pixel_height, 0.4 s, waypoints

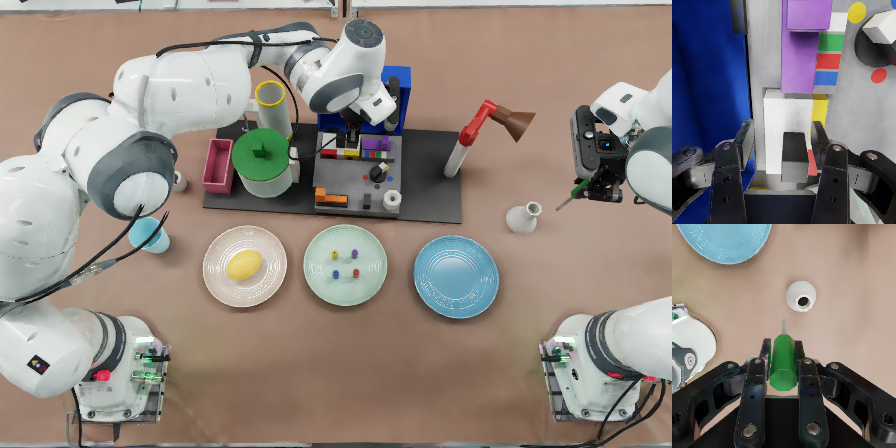R 459 752 349, -1 100 -2, 7 2 100, 22. L 27 946 581, -4 100 3, -5 3 -100, 49. Camera 1034, -1 94 34, 100 1 0

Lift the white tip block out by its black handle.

R584186281502500500478 L344139088496503496499
